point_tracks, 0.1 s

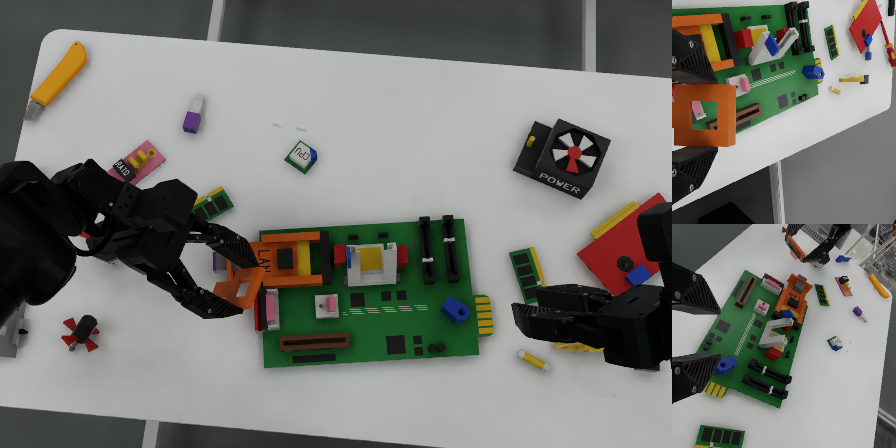R 226 95 937, -59 -4 80, 77 -34 55, 36. L -121 81 1047, 69 48 54, -29 87 -40, 55. Camera 1158, 0 -31 -95
0: (627.2, 321.7, 0.841)
1: (518.8, 317.1, 0.922)
2: (550.1, 297.5, 0.952)
10: (165.7, 243.3, 0.982)
11: (230.9, 314.7, 1.032)
12: (250.8, 261.4, 1.063)

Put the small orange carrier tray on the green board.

0: (609.8, 319.2, 0.861)
1: (499.3, 315.7, 0.930)
2: (525.5, 292.7, 0.964)
10: (175.4, 239.6, 0.985)
11: (250.0, 305.3, 1.022)
12: (265.3, 259.7, 1.050)
